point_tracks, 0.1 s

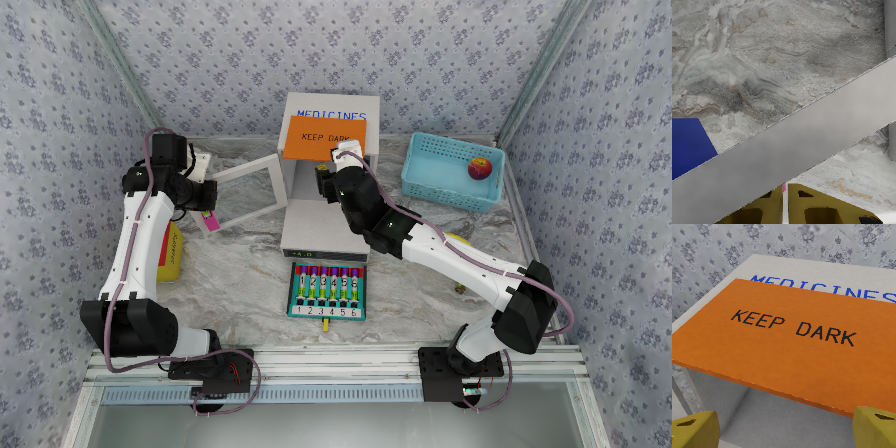R 4 -129 811, -26 -67 70, 96 -23 13, 55. L -306 -59 878, 5 5 100, 100 6 -5, 0. Camera 978, 0 -50 -86
0: (353.8, 199.6, 0.728)
1: (321.4, 169.0, 0.806)
2: (354.4, 161.9, 0.816)
10: (183.9, 192.4, 0.758)
11: (211.3, 199.5, 0.878)
12: (203.1, 199.0, 0.879)

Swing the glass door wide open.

0: (354.4, 199.8, 0.727)
1: (321.8, 169.1, 0.805)
2: (355.3, 162.0, 0.815)
10: (182.8, 187.1, 0.757)
11: (210.2, 192.9, 0.877)
12: (202.0, 192.3, 0.878)
